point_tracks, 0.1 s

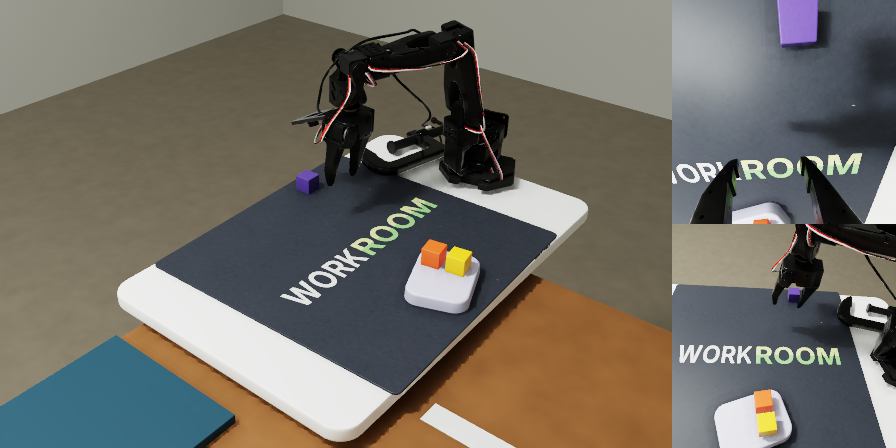R 13 -74 1110, -2 85 53, 69 -37 62, 39. Camera 606, 0 -84 -54
0: (347.5, 91.3, 1.046)
1: (330.6, 178.5, 1.092)
2: (359.3, 164.6, 1.128)

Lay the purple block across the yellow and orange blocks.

0: (332.6, 86.4, 1.071)
1: (318.2, 171.8, 1.118)
2: (345.7, 158.1, 1.153)
